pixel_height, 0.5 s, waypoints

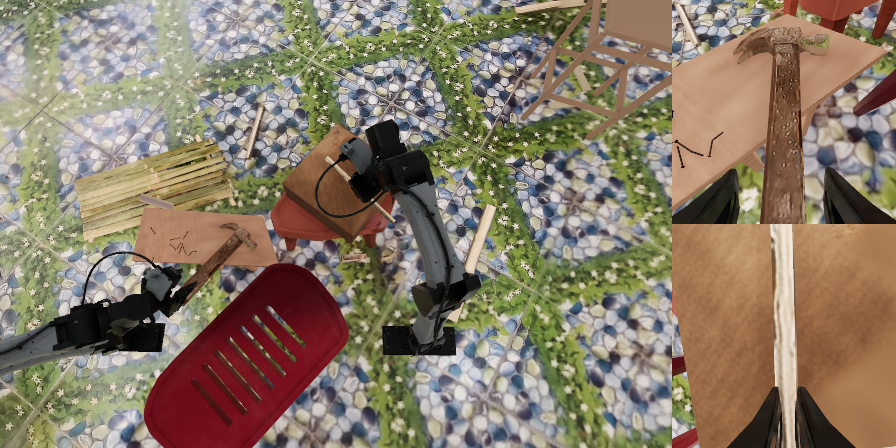R 54 780 323, -38 90 23, 72 13 68, 11. L -396 898 102, 47 64 60, 78 1 -62, 51. Camera 1199, 0 96 27, 100 0 0

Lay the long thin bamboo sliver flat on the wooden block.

R346179422503485506489 L185279301500500500501
